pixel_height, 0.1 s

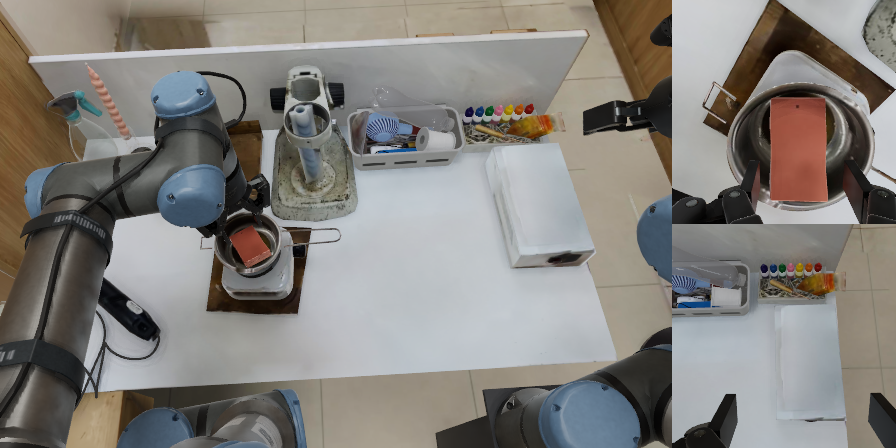R 387 554 423, -4 89 44, 100 2 5, 87. L -175 779 377, 7 99 -13, 85 0 53, 59. Camera 954, -1 90 44, 100 1 0

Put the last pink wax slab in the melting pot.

R618127401500500500501 L236215222500500500499
